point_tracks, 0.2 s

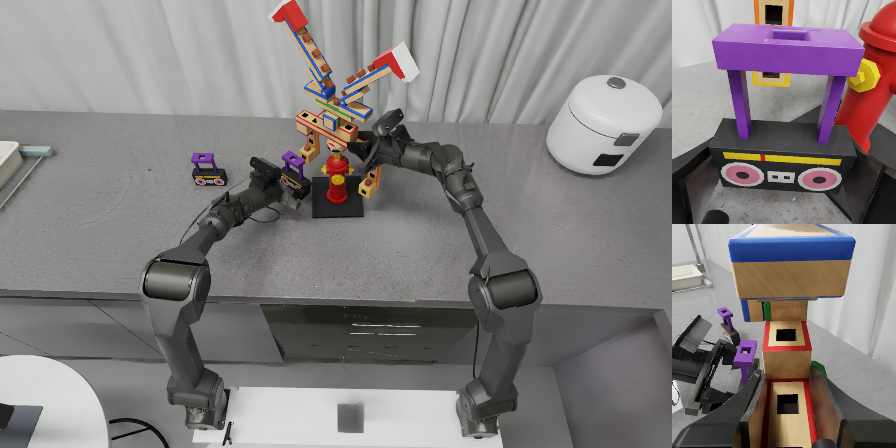R 47 -185 866, -76 -33 56, 61 -65 45, 31. L -111 -113 1019, 57 -39 72, 79 52 -34, 87. Camera 870, 0 -55 -83
0: (403.2, 153.2, 0.800)
1: (350.1, 147.6, 0.855)
2: (363.5, 134.8, 0.878)
10: (261.2, 196.6, 0.932)
11: (309.1, 190.9, 1.001)
12: (278.6, 171.4, 1.037)

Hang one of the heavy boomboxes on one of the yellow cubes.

0: (402.7, 152.6, 0.801)
1: (354.0, 144.3, 0.865)
2: (359.1, 139.3, 0.874)
10: (261.6, 196.5, 0.937)
11: (302.5, 185.8, 1.014)
12: (283.3, 175.1, 1.037)
